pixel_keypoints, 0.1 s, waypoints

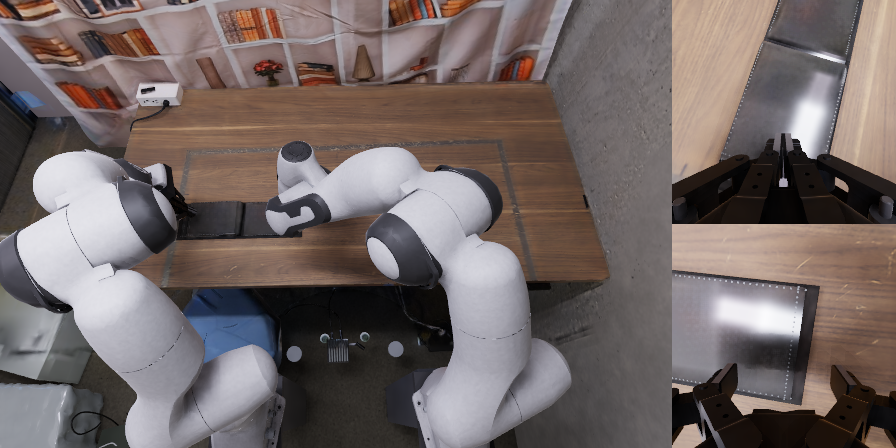R -122 -16 1176, -10 44 89, 99 -6 15, 79. L -423 -35 1151, 45 30 84, 30 83 -46, 1. Camera 1090, -2 -43 -90

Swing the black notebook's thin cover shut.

R459461504440492503477488505 L322459508358483508357478505
